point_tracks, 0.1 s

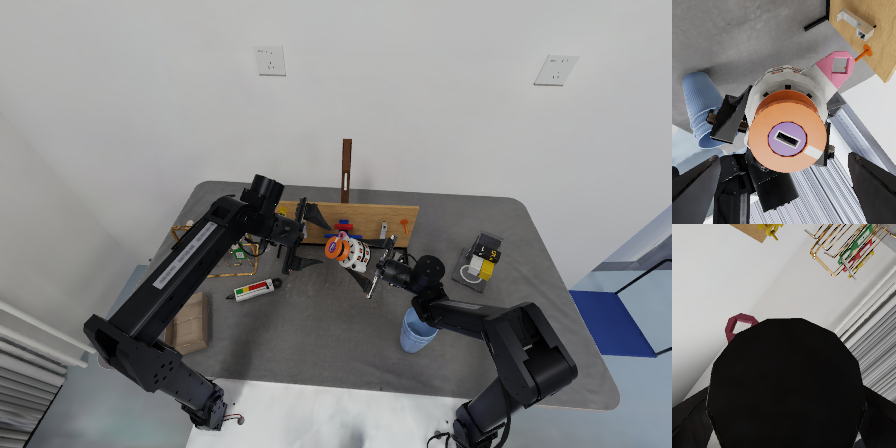R 45 78 739, -90 -38 22, -39 92 0, 74. L -30 47 674, 74 31 60, 21 -95 24, 78. Camera 845, 1 -67 -75
0: (398.3, 274.2, 0.712)
1: (360.9, 237.6, 0.739)
2: (346.6, 271.7, 0.739)
10: (278.7, 228.6, 0.603)
11: (327.5, 224.3, 0.686)
12: (318.2, 264.9, 0.663)

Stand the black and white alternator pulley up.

0: (398.3, 274.2, 0.712)
1: (360.0, 239.8, 0.739)
2: (347.5, 269.5, 0.739)
10: (287.6, 231.1, 0.621)
11: (333.9, 226.5, 0.704)
12: (325.3, 265.6, 0.682)
